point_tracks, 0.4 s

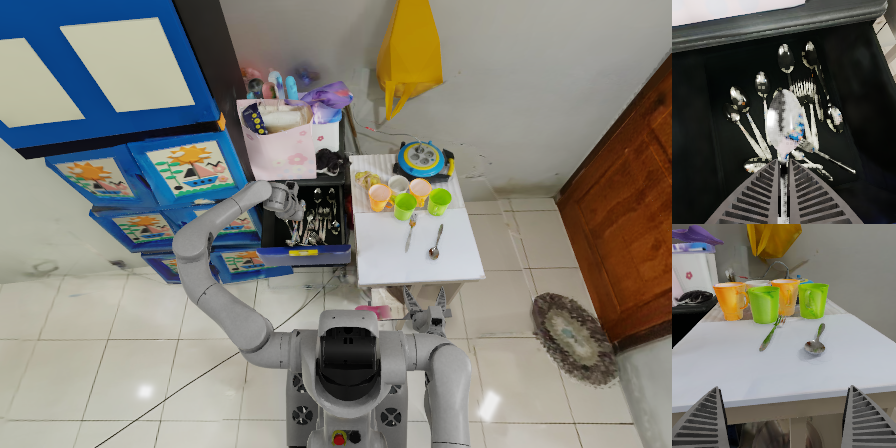R 306 230 1305, 5 -61 79, 100 4 -3, 119. L -156 -27 1518, 11 18 98, 98 14 -14, 7. Camera 1290, -2 -52 -86
0: (428.2, 317.3, 1.211)
1: (403.4, 288.5, 1.307)
2: (443.1, 290.5, 1.303)
10: (291.1, 210.9, 1.401)
11: (301.0, 217.8, 1.516)
12: (294.6, 216.9, 1.520)

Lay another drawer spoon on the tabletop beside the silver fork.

10: (312.4, 212.7, 1.333)
11: (321.9, 220.8, 1.446)
12: (317.1, 219.7, 1.451)
